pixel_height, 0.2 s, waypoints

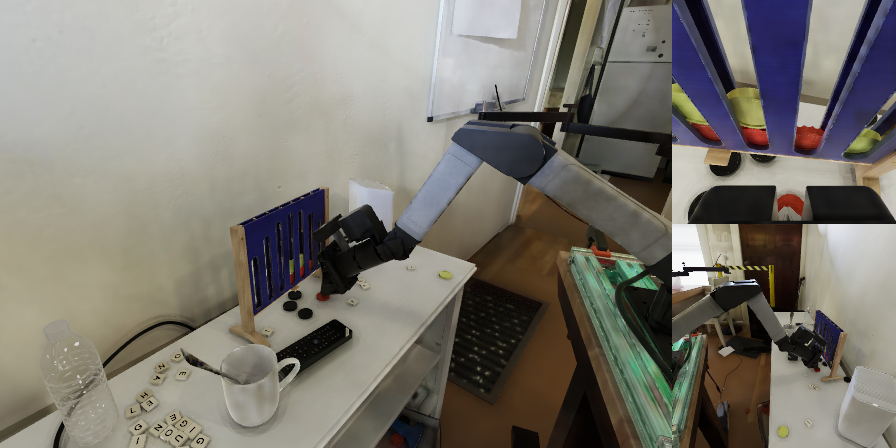R -26 486 690, -72 58 37, 46 0 89, 0. Camera 504, 0 41 91, 100 0 0

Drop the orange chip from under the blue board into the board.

R331302011495502490500
